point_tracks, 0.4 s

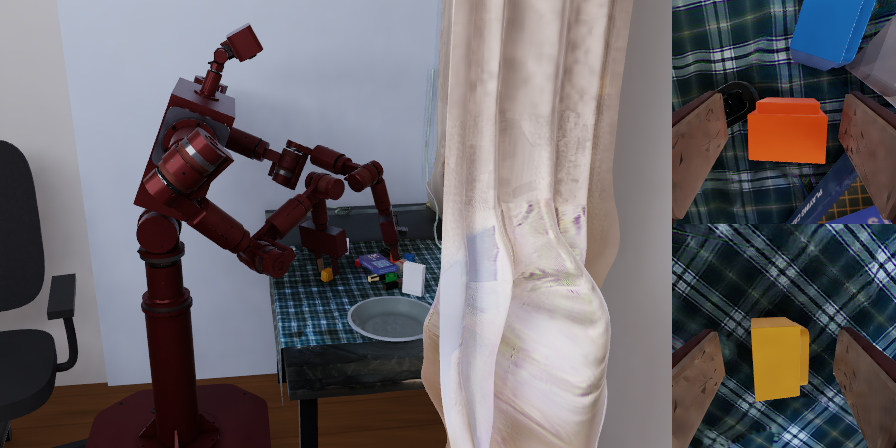R -24 132 2008, 12 88 46, 76 22 -61, 49. L 185 89 2137, 26 88 40, -1 42 -91, 50. Camera 850, 0 -94 -34
0: (322.4, 233.5, 1.952)
1: (319.0, 266.1, 2.029)
2: (336.8, 272.1, 1.986)
10: (386.5, 218.5, 2.088)
11: (396.0, 257.6, 2.105)
12: (394.5, 247.3, 2.169)

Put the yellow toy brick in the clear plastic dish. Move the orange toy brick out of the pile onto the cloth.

0: (322.7, 234.4, 1.954)
1: (325.1, 269.2, 2.015)
2: (330.2, 271.0, 2.003)
10: (386.0, 220.6, 2.087)
11: (394.7, 255.9, 2.126)
12: (394.3, 253.0, 2.145)
